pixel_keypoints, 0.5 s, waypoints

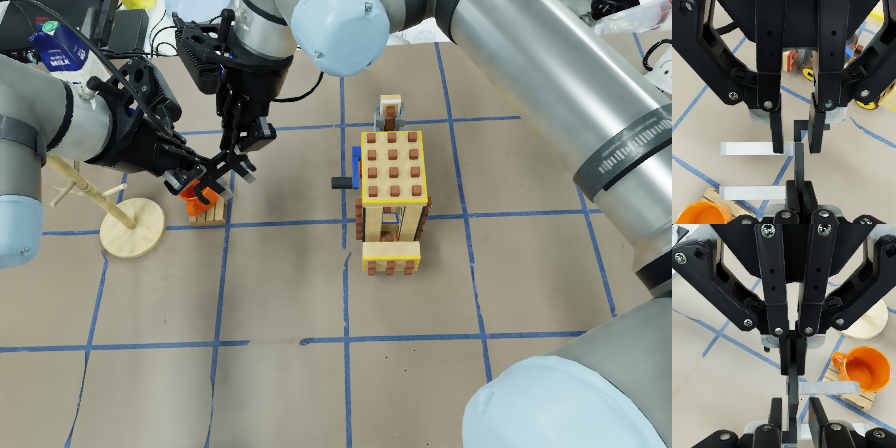R -151 -109 626, -39 62 68, -52 -76 39, 22. L -189 -82 624, 46 13 88, 52 77 -38, 6. Camera 802, -5 -42 -91

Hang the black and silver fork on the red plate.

R417286501398398508392383494 L298379500373423502368409498
